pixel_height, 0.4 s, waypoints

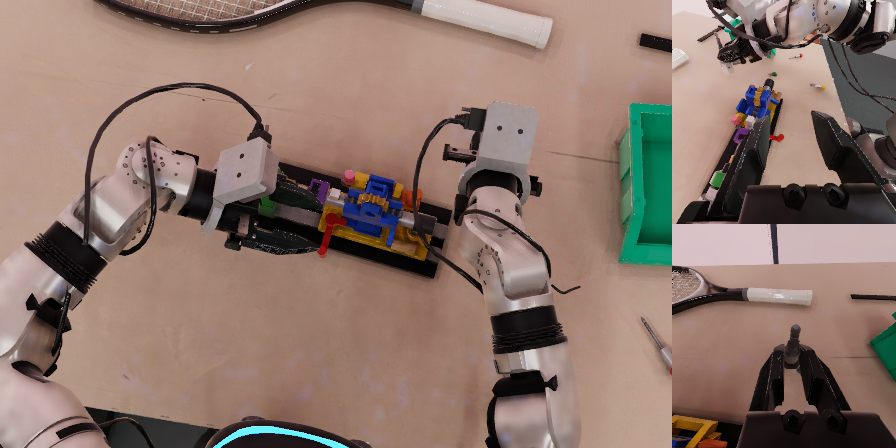R 173 854 354, 15 51 85, 98 0 -17, 15. L -25 795 230, 91 38 -15, -7 -20 -98, 44. Camera 936, 0 96 28, 100 0 0

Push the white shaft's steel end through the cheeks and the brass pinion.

R454170136516453537485 L302277136464491452501
